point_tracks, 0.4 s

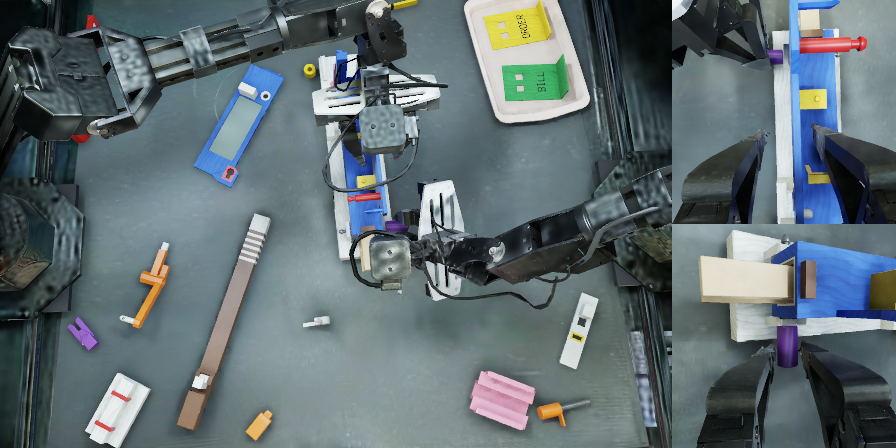R 92 3 861, -46 -16 87, -10 -97 -24, 15. L 56 -92 818, 9 67 73, -99 13 0, 32. Camera 874, -1 -24 -97
0: (455.8, 242.3, 0.756)
1: (402.8, 238.2, 0.865)
2: (400.8, 213.9, 0.857)
10: (373.4, 78.9, 0.730)
11: (358.4, 157.9, 0.818)
12: (397.2, 152.6, 0.818)

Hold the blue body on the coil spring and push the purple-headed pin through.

0: (455.7, 242.6, 0.756)
1: (402.4, 233.0, 0.863)
2: (401.3, 219.2, 0.858)
10: (370.9, 63.4, 0.716)
11: (352.7, 145.2, 0.805)
12: (396.4, 139.8, 0.805)
